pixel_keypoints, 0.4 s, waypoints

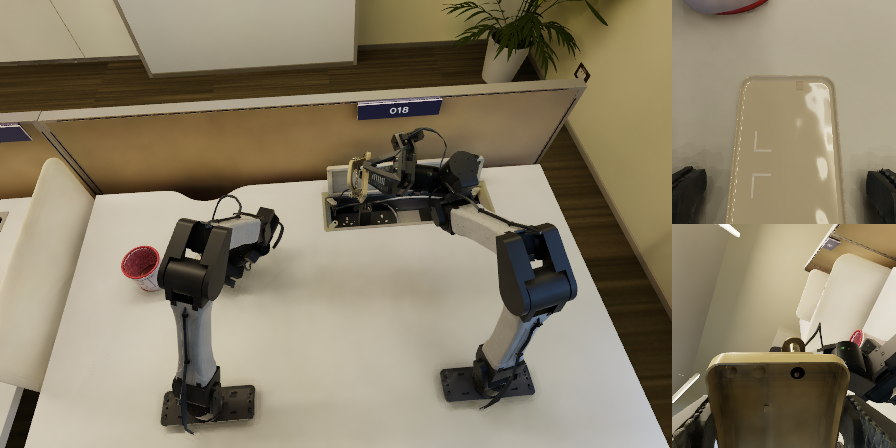R 67 -112 837, -99 -12 -6, -9 22 97, 52. L -319 109 1065, -73 31 61, 10 -83 55, 77. Camera 969, -1 -53 -84

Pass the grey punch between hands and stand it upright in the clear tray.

R587432500532417524530424476 L406529442388519457375573455
